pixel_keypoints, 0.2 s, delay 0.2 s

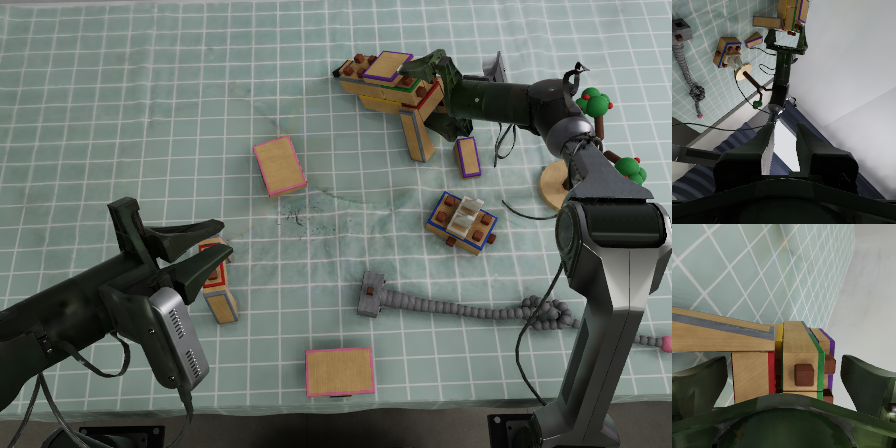R 131 -210 908, -75 -23 63, -40 -60 -69, 99. L -118 17 547, 70 -41 58, -20 -90 -39, 20. Camera 856, 0 -38 -93

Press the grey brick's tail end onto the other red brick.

R648317500591344499570264502 L264617500373496499386556502
